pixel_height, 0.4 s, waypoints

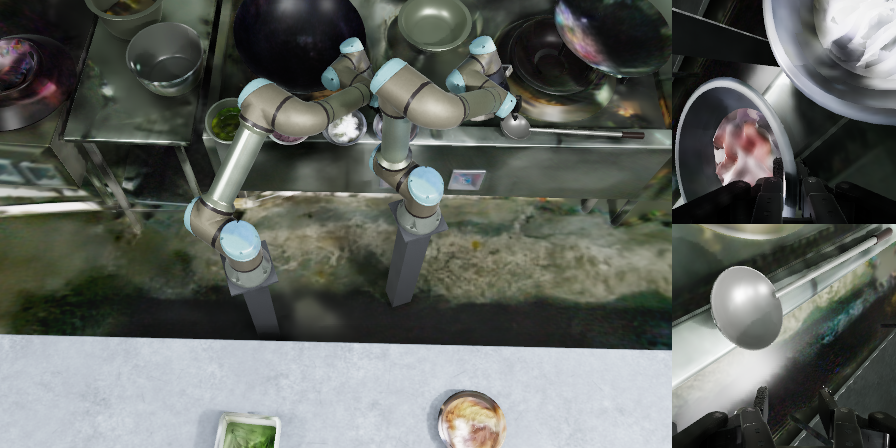R 603 1736 1328, 47 84 -26, 71 -54 -45, 45. L 172 1879 1444, 39 87 -31, -57 49 66, 12. Camera 1920, 0 89 46, 100 0 0

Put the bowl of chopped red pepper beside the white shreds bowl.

R509117184500500500501 L382116041500500500489
